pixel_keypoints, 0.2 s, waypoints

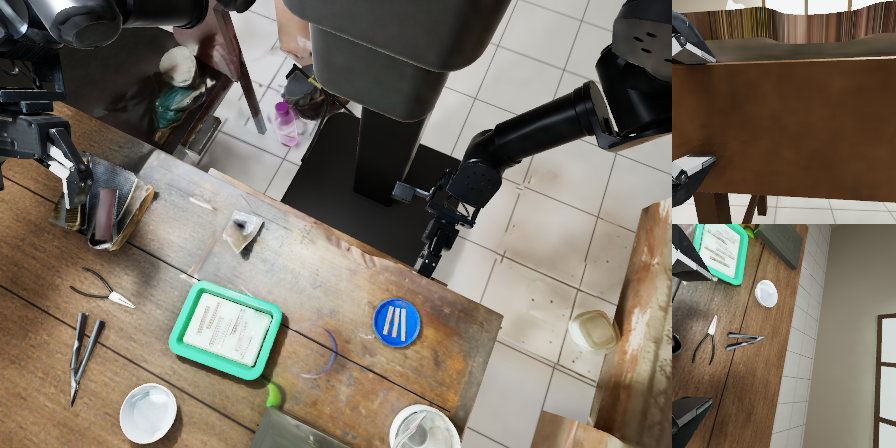R -392 -19 505, -13 94 33, -99 -15 5, 107. L 169 111 788, -45 89 -5, 10 10 99, 90. Camera 691, 0 -30 -96

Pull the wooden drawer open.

L619476513589550519594553530
